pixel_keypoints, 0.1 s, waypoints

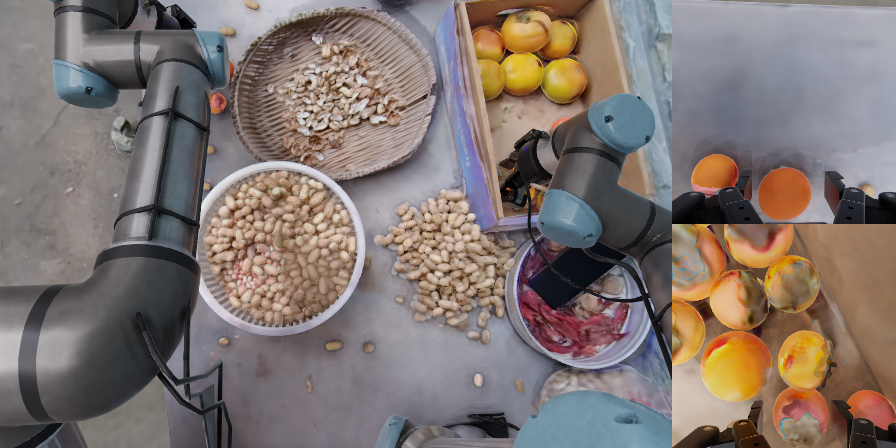R 312 -83 891, -16 15 98, -36 91 -19, 59. L -242 -294 881, 34 7 94, -12 -99 12, 63. Camera 884, 7 -14 -99

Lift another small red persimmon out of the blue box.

R700411507668411505658462506 L328223501369233501373300500
